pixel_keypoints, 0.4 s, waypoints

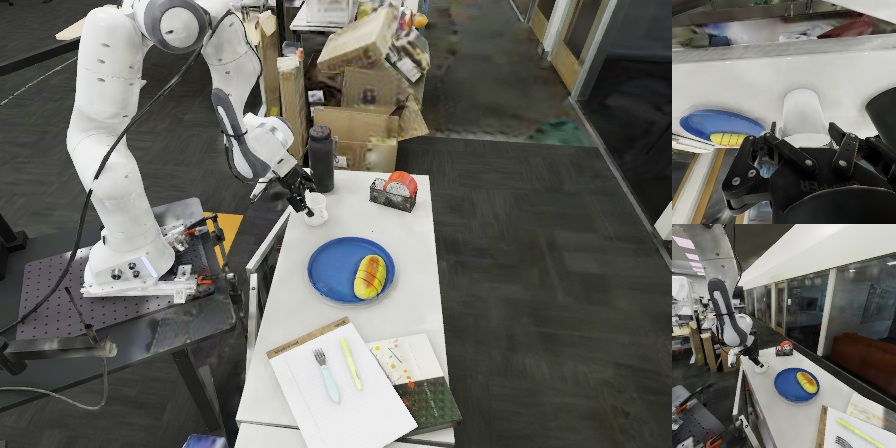R -65 -53 1337, 57 67 48, 17 -67 72, 88. Camera 928, 0 -73 -68

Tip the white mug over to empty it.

R457438505478490517482469495
